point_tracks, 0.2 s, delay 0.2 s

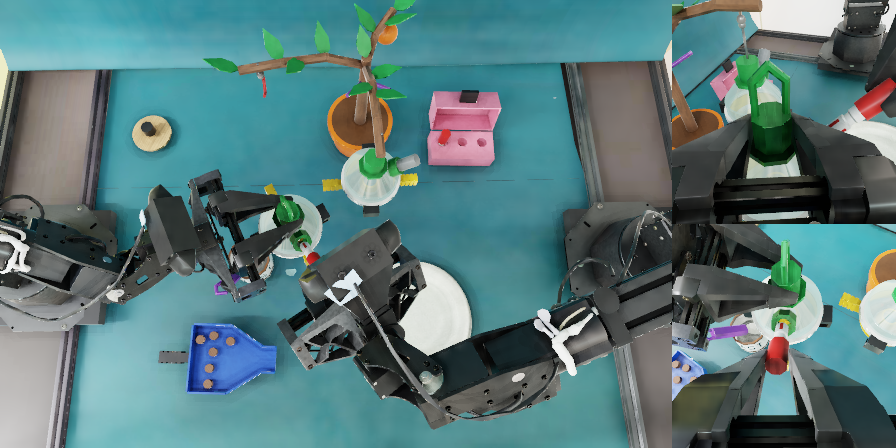R -18 49 548, -47 -43 77, 82 -53 21, 14. L -57 -14 585, 90 -36 24, 41 89 -20, 24. Camera 796, 0 -26 -97
0: (377.4, 330.2, 0.455)
1: (308.0, 275.6, 0.544)
2: (333.0, 259.1, 0.552)
10: (193.4, 249.3, 0.556)
11: (296.2, 228.7, 0.581)
12: (282.2, 196.9, 0.590)

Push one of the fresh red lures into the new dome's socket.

0: (377.1, 332.6, 0.457)
1: (314.0, 274.0, 0.548)
2: (328.5, 264.5, 0.552)
10: (193.4, 249.0, 0.556)
11: (292.4, 219.8, 0.583)
12: (286.1, 205.2, 0.587)
